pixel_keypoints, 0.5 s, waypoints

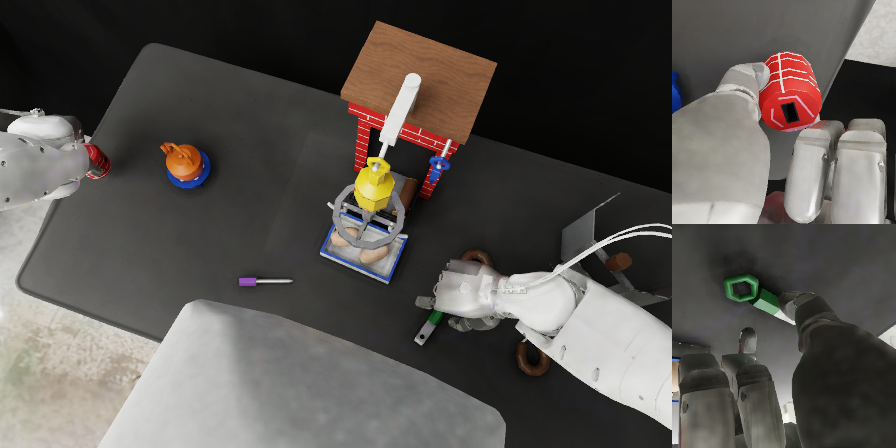R 187 155 828, -2 34 94, 80 57 -19, 36, tips -48 -75 197, -46 -118 196, -22 -77 96, -3 -81 91, 17 -87 82. L -466 -118 877, -13 41 90, -61 -75 26, 50, tips -47 74 197, -47 135 197, -17 82 97, 2 84 90, 22 86 82. Camera 875, 0 -32 -95

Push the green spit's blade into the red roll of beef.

R619616539590625532611647535t501497499i501502499m500500500l500500500 L227348500249399493255413507t500500500i500500500
